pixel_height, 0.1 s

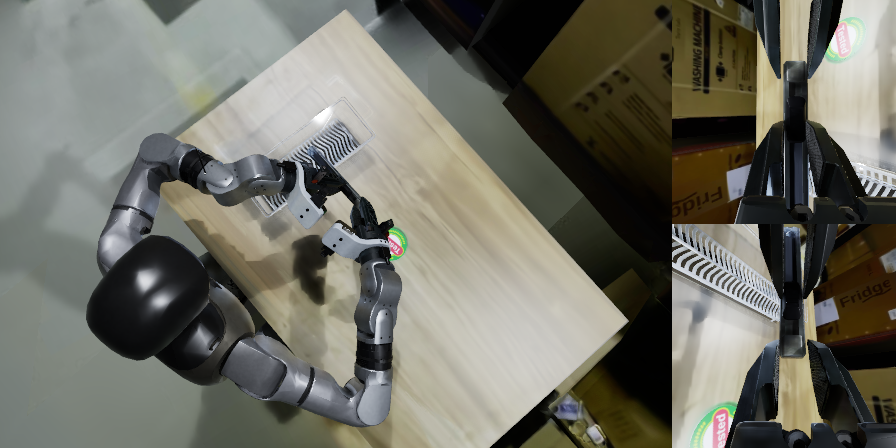R 45 877 172, -17 43 89, 53 -72 45, 21. L 7 870 205, 79 61 4, -53 72 -45, 15. Camera 1027, 0 99 16, 100 0 0

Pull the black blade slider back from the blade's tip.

R359207149500500500479 L340190158500501499516
